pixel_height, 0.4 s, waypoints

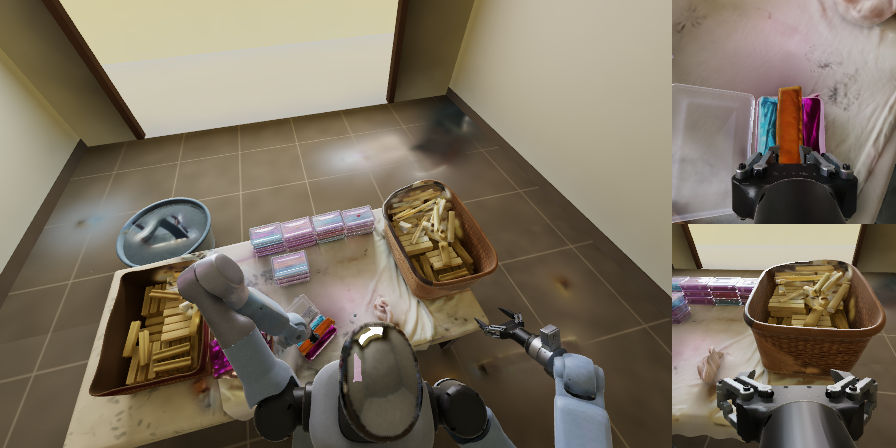R 516 972 355, -30 58 76, 93 2 36, 103. L -111 1189 346, 18 96 21, 74 1 -67, 29. Camera 1238, -2 79 62, 100 2 0

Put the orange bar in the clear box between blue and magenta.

L316336038502500497471
